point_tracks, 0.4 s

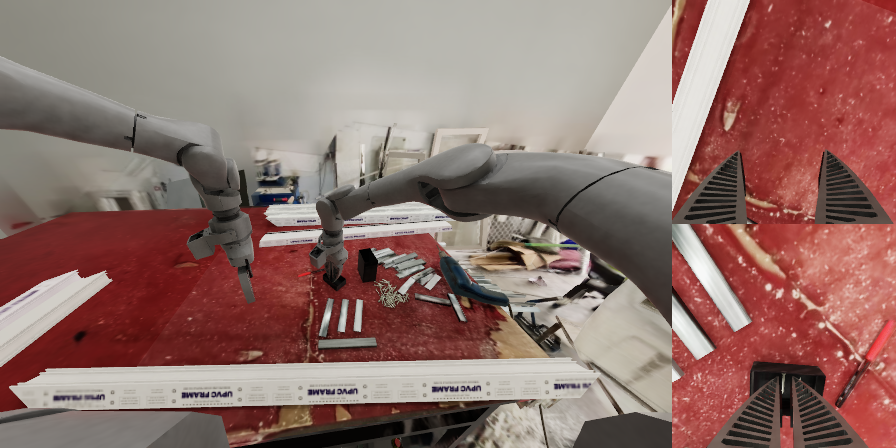R -12 216 758, 0 80 59, -76 -38 52, 11. L -260 188 568, 0 87 49, -41 -45 79, 91. Base. Camera 595, 0 -87 -49
0: (332.7, 256.7, 0.686)
1: (335.9, 279.6, 0.750)
2: (330.2, 275.6, 0.766)
10: (240.0, 254.8, 0.509)
11: (249.2, 273.9, 0.613)
12: (250.9, 300.3, 0.524)
base: (0.000, 0.000, 0.000)

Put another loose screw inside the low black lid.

0: (328.8, 242.1, 0.635)
1: (338.0, 272.4, 0.680)
2: (321.7, 261.8, 0.724)
10: (239.9, 254.8, 0.509)
11: (249.2, 273.8, 0.613)
12: (250.9, 300.5, 0.524)
